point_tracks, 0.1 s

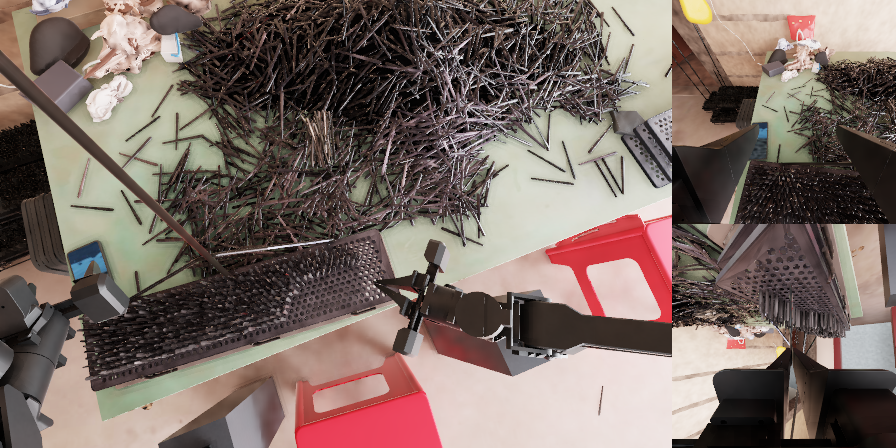R 79 104 654, -84 -22 50, -37 91 -22, 1. L -386 79 537, -26 -58 77, 94 -34 7, 86. Camera 844, 0 -25 -97
0: (451.0, 307.6, 0.593)
1: (383.8, 279.0, 0.656)
2: (379.8, 290.2, 0.651)
10: (32.5, 350.9, 0.444)
11: (99.2, 266.8, 0.541)
12: (25.0, 293.1, 0.534)

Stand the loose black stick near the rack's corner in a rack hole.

0: (450.7, 307.5, 0.599)
1: (383.9, 279.2, 0.660)
2: (379.9, 290.1, 0.655)
